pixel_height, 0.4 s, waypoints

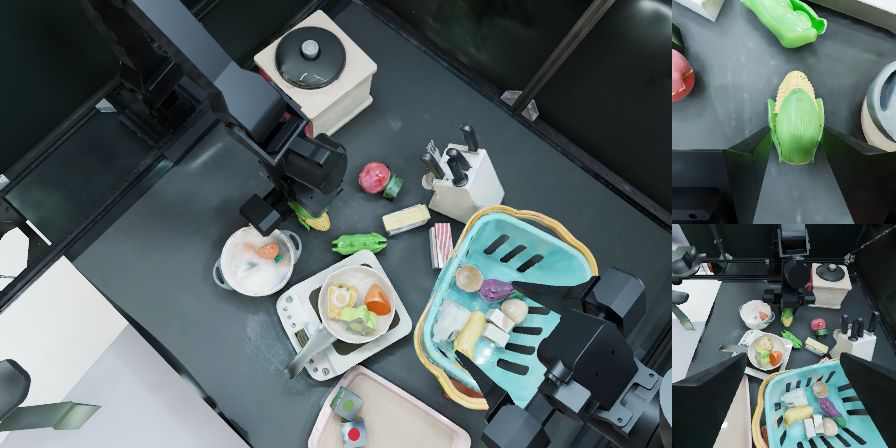R 161 428 7, -55 65 52, 68 -1 74, 86. L -44 706 211, 19 96 -21, -69 -2 -73, 41. Camera 735, 1 97 24, 100 -1 0

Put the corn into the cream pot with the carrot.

L301197077499498500494
